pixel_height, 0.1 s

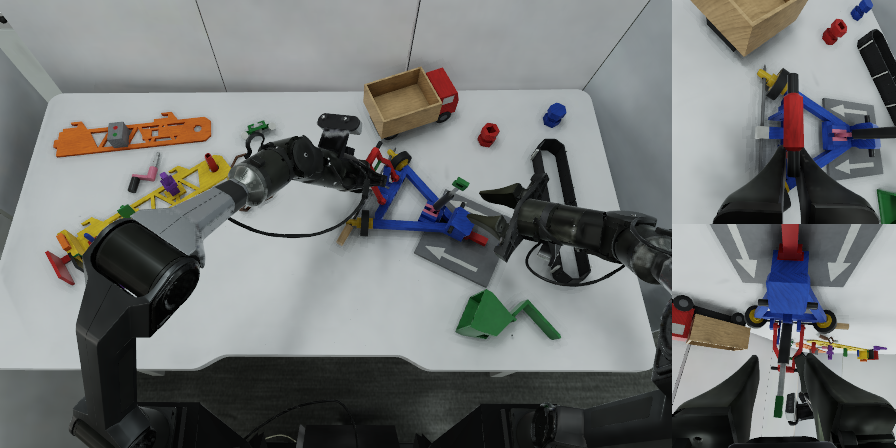R 226 715 340, -66 58 48, -52 11 -85, 38. L 46 739 410, 57 78 28, 79 -42 -44, 8. Camera 847, -2 92 40, 100 2 0

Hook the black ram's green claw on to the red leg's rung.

R475205130496497507501 L369178109500500500492
